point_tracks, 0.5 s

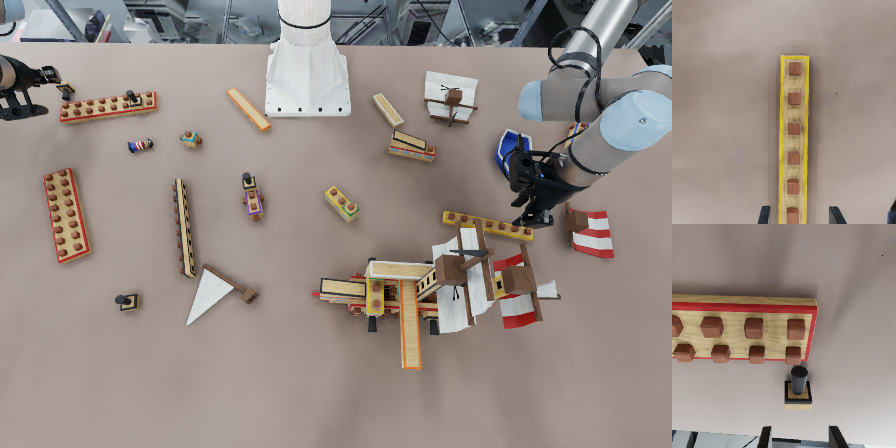R -774 -381 816, -24 -31 92, -95 26 -17, 47. L 422 -25 712, -4 42 91, 18 -89 42, 48. Camera 704, 5 -42 -91
0: (13.0, 75.1, 0.706)
1: (59.4, 79.0, 0.822)
2: (31.6, 83.5, 0.811)
10: (553.1, 185.9, 0.603)
11: (516.8, 200.8, 0.726)
12: (518.7, 226.3, 0.697)

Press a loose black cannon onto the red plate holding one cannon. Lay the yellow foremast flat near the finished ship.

0: (13.8, 75.6, 0.709)
1: (60.2, 79.3, 0.825)
2: (32.1, 83.7, 0.814)
10: (549.0, 187.8, 0.606)
11: (513.9, 202.4, 0.729)
12: (515.1, 227.7, 0.701)
